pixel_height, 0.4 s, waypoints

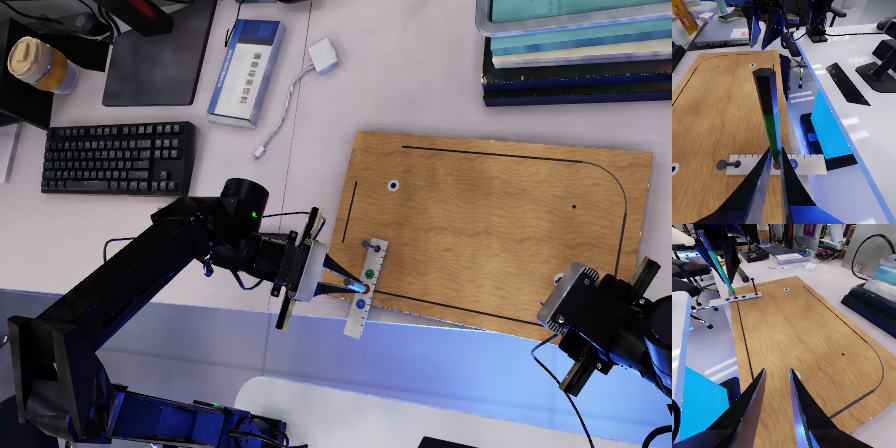R -67 758 96, -71 47 53, 60 -1 80, 27. L -328 753 127, 78 56 -27, -32 0 -95, 10. Camera 830, -41 88 25, 91 42 0

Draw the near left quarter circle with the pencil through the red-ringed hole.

R558297072500500500501 L340276074502509503490
